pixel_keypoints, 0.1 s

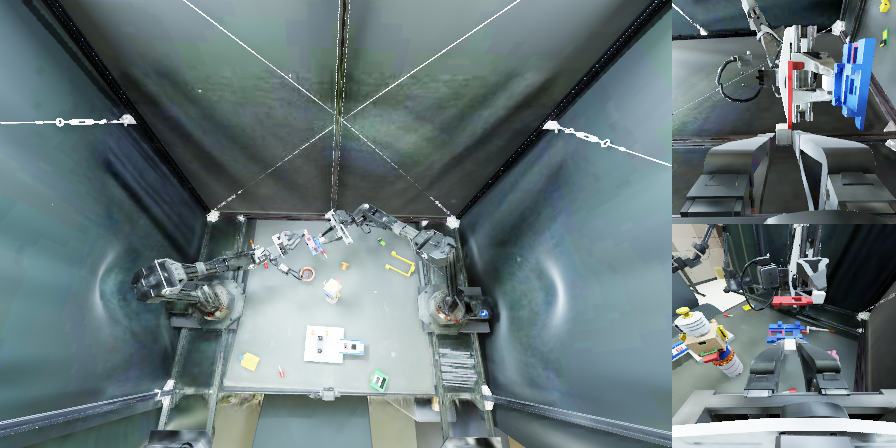R -52 60 1114, -84 54 0, -51 -79 35, 15. L -129 35 1066, 88 -42 20, -3 38 92, 13. Camera 1252, 3 -43 -90

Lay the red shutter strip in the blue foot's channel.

R513497503489524506487518502 L437535513466515509466513521
